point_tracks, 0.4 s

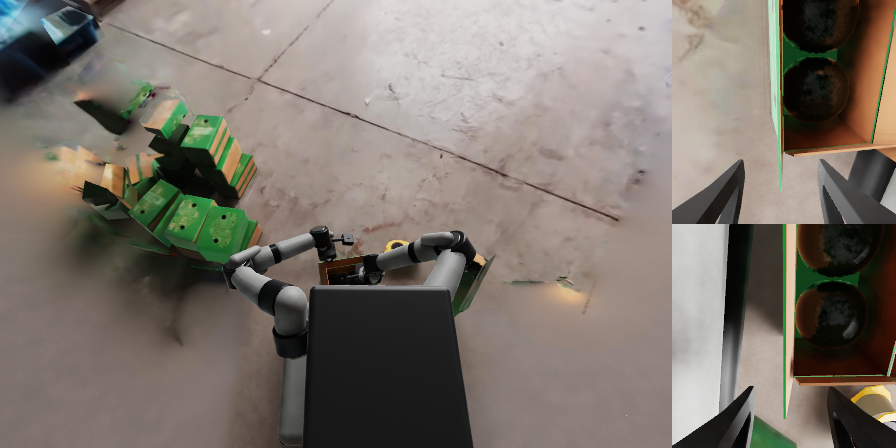R 107 230 1308, -4 45 89, -16 -89 44, 45. L -28 129 1361, 14 57 81, 16 79 -59, 45. Camera 1484, -1 -47 -88
0: (367.5, 273.6, 1.201)
1: (365.3, 291.6, 1.294)
2: (362.0, 275.4, 1.322)
10: (323.9, 240.3, 1.264)
11: (330.1, 263.1, 1.342)
12: (327.8, 249.3, 1.380)

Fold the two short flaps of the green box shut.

0: (367.0, 273.4, 1.201)
1: (364.8, 291.5, 1.294)
2: (361.3, 275.1, 1.323)
10: (323.9, 240.4, 1.264)
11: (330.2, 263.3, 1.342)
12: (327.8, 249.4, 1.381)
